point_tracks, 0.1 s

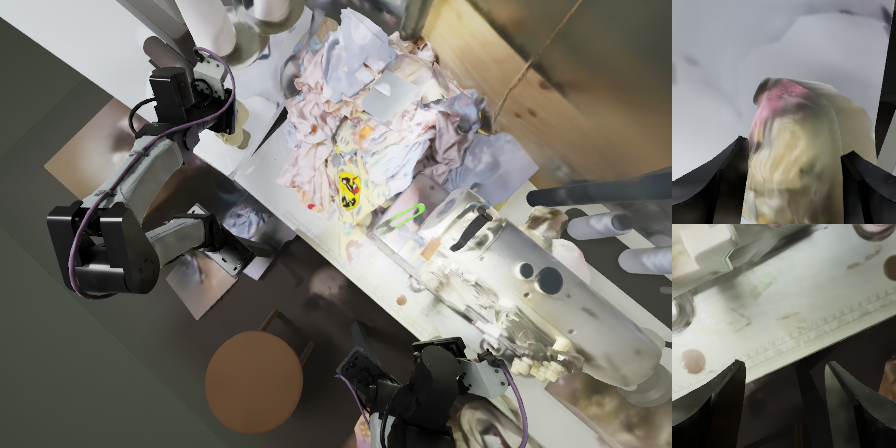R 220 258 635, 67 -21 72, 41 91 -11, 45. L -267 -278 770, 26 -61 75, 93 36 -2, 45. Camera 806, 1 -13 -99
0: (415.6, 384.9, 0.549)
1: (436.8, 335.4, 0.638)
2: (451.1, 365.7, 0.631)
10: (199.9, 130.3, 0.680)
11: (240.3, 116.3, 0.769)
12: (216.1, 106.9, 0.770)

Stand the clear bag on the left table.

0: (415.5, 384.8, 0.549)
1: (436.7, 335.2, 0.638)
2: (451.2, 365.8, 0.631)
10: (200.7, 132.4, 0.683)
11: (247.0, 121.8, 0.773)
12: (211.4, 108.5, 0.777)
